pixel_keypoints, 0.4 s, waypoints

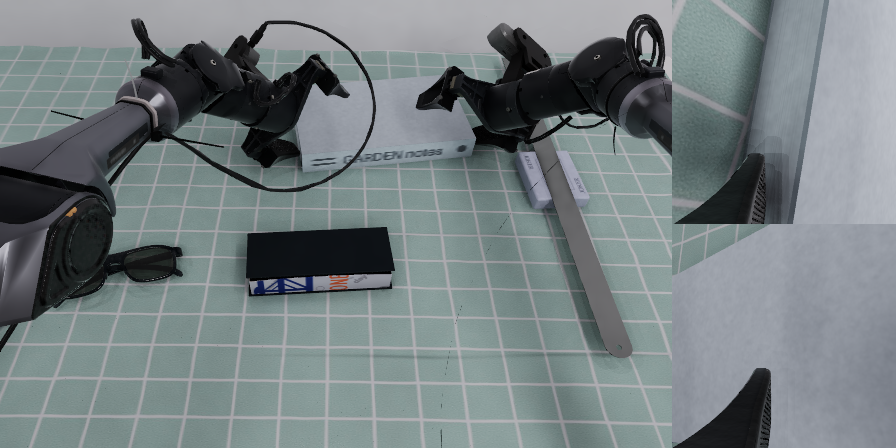R 161 -147 767, -57 1 82, 77 35 53, 99. L -29 -141 744, 54 1 84, 63 -67 -39, 99. Camera 552, 2 -63 -78

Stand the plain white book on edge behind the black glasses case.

R691275409579269416642339426 L407275419504254424444364432
